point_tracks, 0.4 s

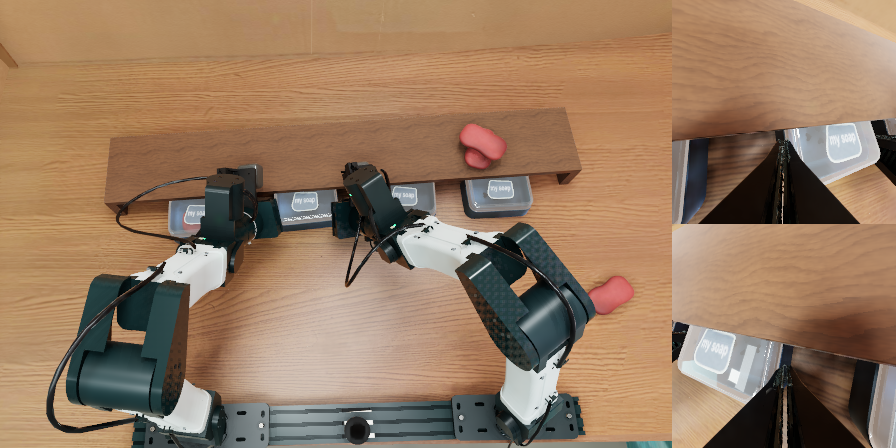R 11 -27 950, -42 -18 89, 91 -15 40, 0. L -125 -33 933, 30 -33 89, 94 -7 -34, 0. Camera 903, -1 -35 -94
0: (371.7, 220.9, 0.843)
1: (337.0, 210.5, 0.946)
2: (346.4, 209.1, 0.954)
10: (239.7, 228.2, 0.825)
11: (274.5, 206.3, 0.929)
12: (265.1, 207.2, 0.936)

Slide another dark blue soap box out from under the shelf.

0: (364.0, 239.2, 0.819)
1: (324.8, 227.0, 0.917)
2: (334.1, 225.1, 0.927)
10: (243.3, 250.0, 0.812)
11: (282.6, 227.9, 0.914)
12: (273.3, 228.2, 0.922)
